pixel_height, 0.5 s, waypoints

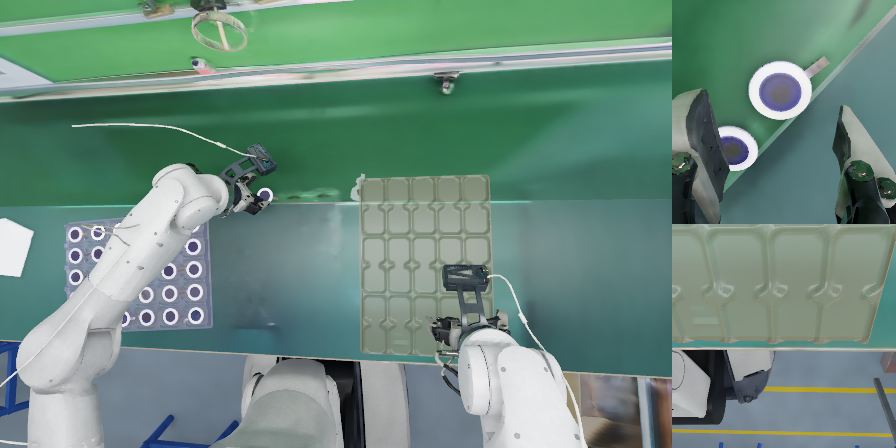R 139 679 -144, 0 100 8, 100 0 0, 125. L -308 794 126, 20 97 16, 64 0 -77, 62. Camera 835, -15 99 6, 99 15 0

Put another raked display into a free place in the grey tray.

R461321156500500500502 L262195022500500500501
